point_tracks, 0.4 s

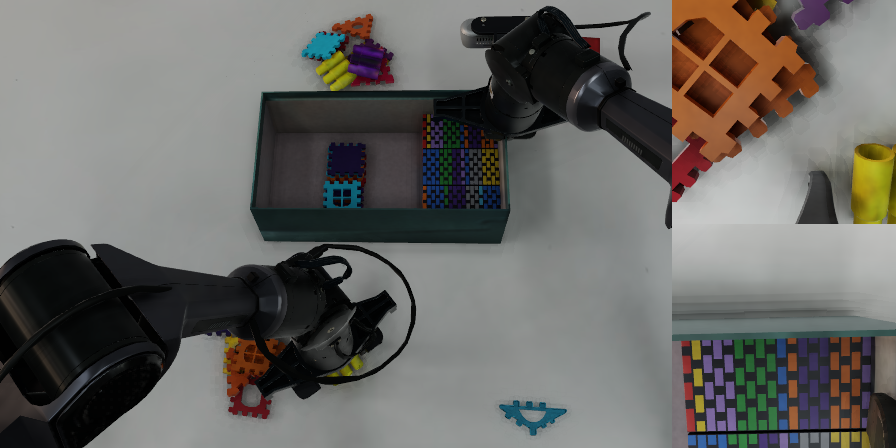R 195 -111 884, 9 17 98, 100 1 -10, 2. L -2 154 853, 9 40 91, 82 -55 17, 57. Camera 856, -8 -40 -91
0: (517.5, 93.7, 0.767)
1: (493.3, 128.6, 0.885)
2: (512.8, 128.6, 0.883)
10: (322.9, 332.1, 0.744)
11: (361.4, 341.1, 0.860)
12: (305.9, 380.9, 0.847)

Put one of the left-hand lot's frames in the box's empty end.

0: (517.5, 93.8, 0.767)
1: (494.4, 128.7, 0.885)
2: (511.8, 128.7, 0.883)
10: (305.8, 308.2, 0.701)
11: (349.7, 325.8, 0.815)
12: (284.3, 357.4, 0.806)
